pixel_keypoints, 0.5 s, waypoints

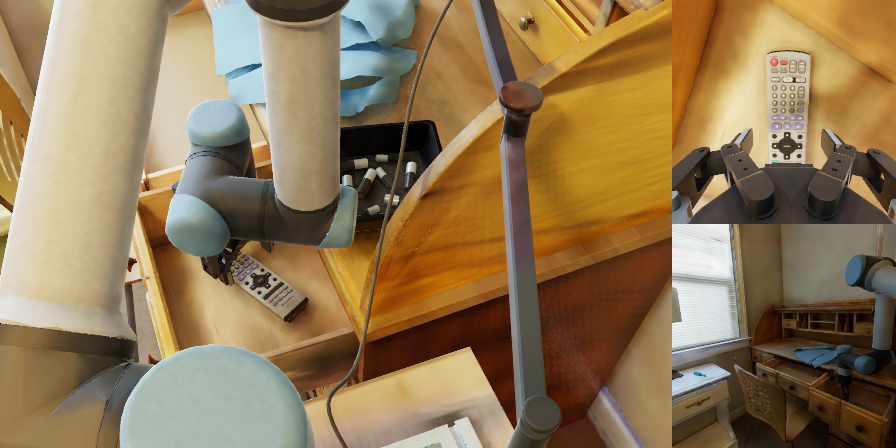R -136 58 1189, 4 64 77, 67 -59 45, 75. Camera 854, 0 -61 -79

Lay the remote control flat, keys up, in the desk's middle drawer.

R404502525392605523437547524
